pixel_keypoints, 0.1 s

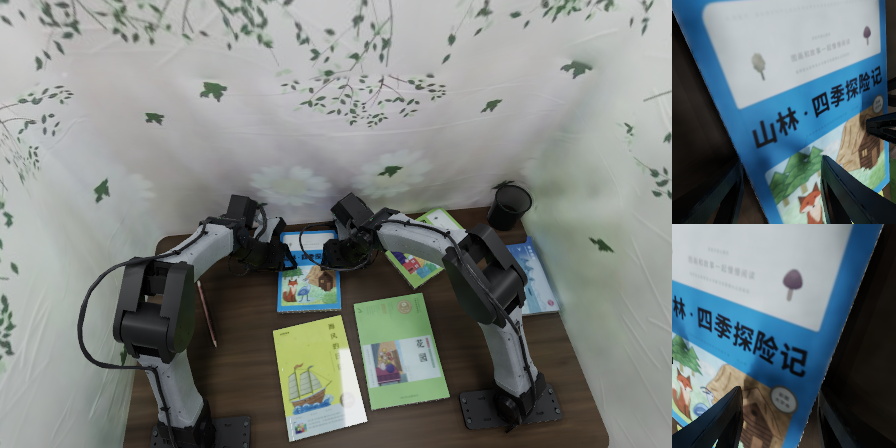R -8 104 991, -47 45 76, 86 3 52, 50. L -129 102 988, 54 36 76, 84 -10 -54, 53. Camera 919, -2 -53 -85

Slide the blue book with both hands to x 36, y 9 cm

R520528491482558487503556489 L414536493460555494440558491
